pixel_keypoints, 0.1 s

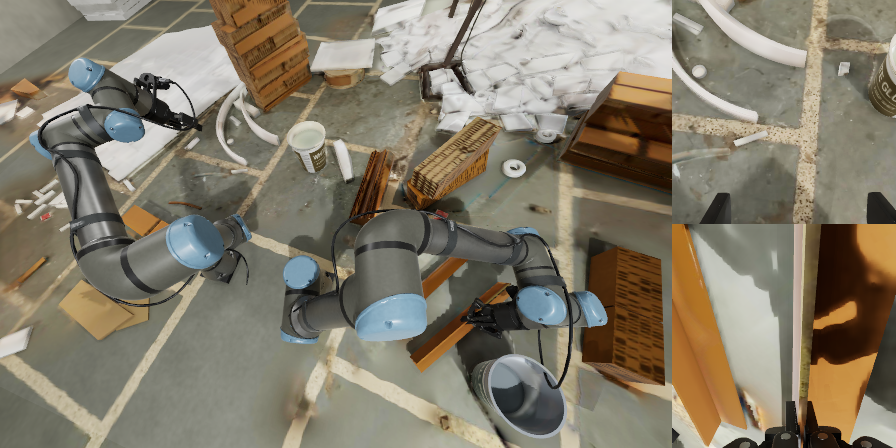R 423 313 772, -46 40 79, 57 82 -9, 5. L -527 -351 864, 24 0 97, 96 17 -23, 87. Camera 959, -12 -47 -88

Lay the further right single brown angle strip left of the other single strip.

R669632469628635473632641474
